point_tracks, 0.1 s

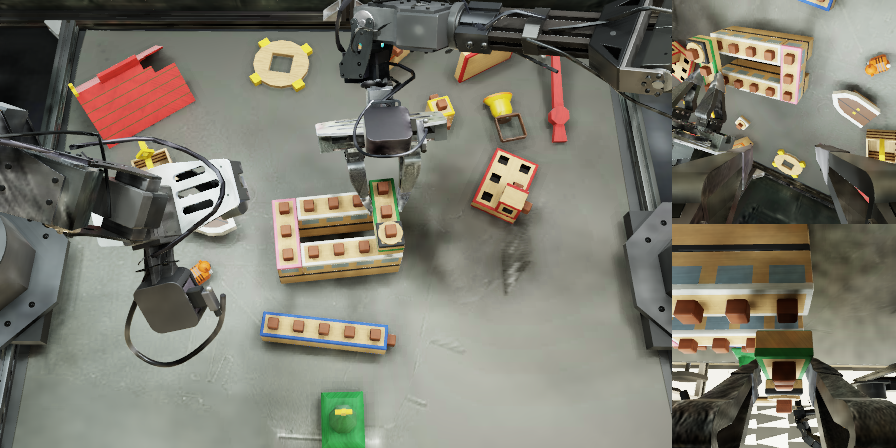R 60 -25 806, 8 92 38, 99 -10 3, 31. L -119 -24 675, 33 2 94, -91 27 31, 47. Camera 839, 0 -38 -92
0: (379.7, 108.0, 0.760)
1: (364.2, 206.1, 0.805)
2: (405.5, 202.0, 0.807)
10: (151.4, 193.0, 0.562)
11: (193.2, 209.3, 0.686)
12: (249.0, 191.1, 0.665)

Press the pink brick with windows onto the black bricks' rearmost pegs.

0: (381.5, 108.4, 0.761)
1: (379.0, 205.1, 0.806)
2: (395.0, 203.5, 0.807)
10: (149.4, 196.2, 0.563)
11: (192.0, 207.8, 0.687)
12: (248.9, 195.1, 0.665)
